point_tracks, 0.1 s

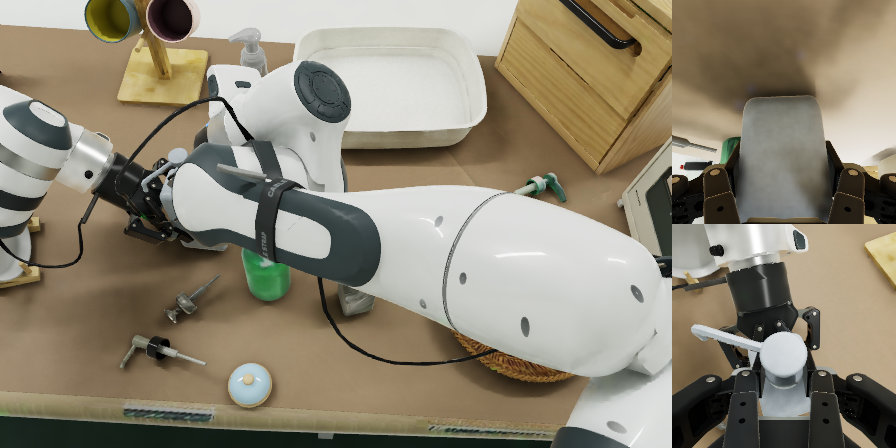R -223 -76 819, -62 16 77, 42 -76 50, 33. L -236 -3 935, 73 47 49, 19 -84 51, 62. Camera 851, 4 -52 -86
0: (221.1, 150.4, 0.726)
1: (173.1, 184.8, 0.806)
2: (193.3, 159.1, 0.832)
10: (128.6, 185.9, 0.876)
11: (202.2, 201.9, 0.956)
12: (186.3, 242.9, 0.914)

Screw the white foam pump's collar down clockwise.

0: (220.2, 166.1, 0.721)
1: (184.6, 182.8, 0.817)
2: (194.3, 174.0, 0.826)
10: (130.7, 186.4, 0.876)
11: (200.4, 212.3, 0.945)
12: (192.2, 233.4, 0.924)
